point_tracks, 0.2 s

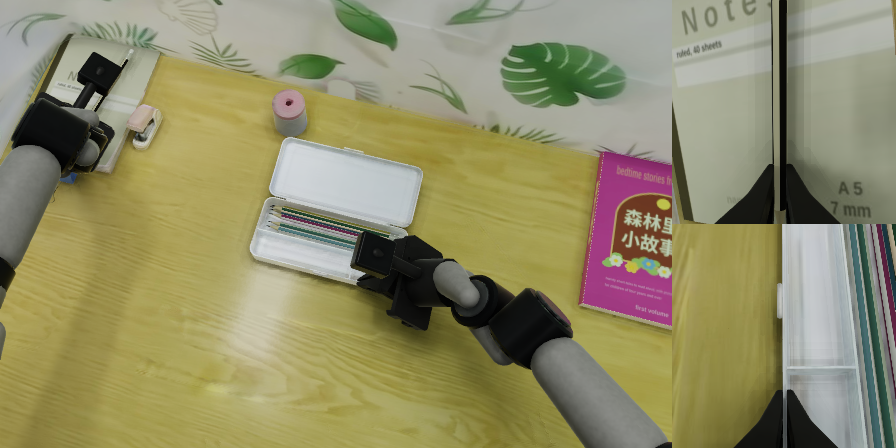R 40 78 804, -68 8 72, 26 -90 34, 2. L -371 -130 881, -24 -12 96, 84 47 27, 6. Camera 804, 0 -35 -94
0: (440.0, 282.7, 0.717)
1: (364.2, 291.3, 0.800)
2: (368.2, 275.7, 0.808)
10: (62.3, 132.3, 0.766)
11: (87.1, 138.6, 0.885)
12: (70.0, 129.4, 0.878)

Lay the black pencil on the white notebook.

0: (439.9, 282.7, 0.717)
1: (364.4, 290.6, 0.800)
2: (368.1, 276.3, 0.807)
10: (62.1, 131.6, 0.766)
11: (87.0, 137.0, 0.884)
12: (72.9, 129.4, 0.879)
